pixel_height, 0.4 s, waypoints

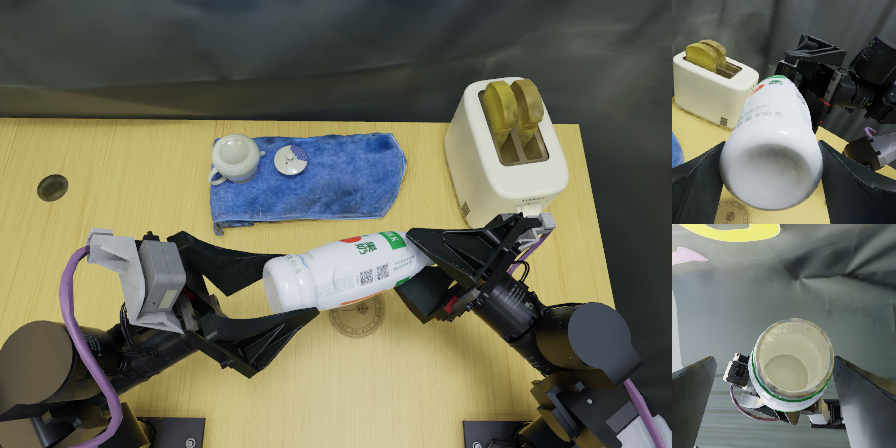R 75 476 159, -73 -12 67, -24 97 -9, 86. L -45 445 114, 87 -12 48, 43 -28 -86, 65. Camera 818, 0 93 37, 100 0 0

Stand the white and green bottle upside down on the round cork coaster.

R446298333501496499501 L302267374493496520459
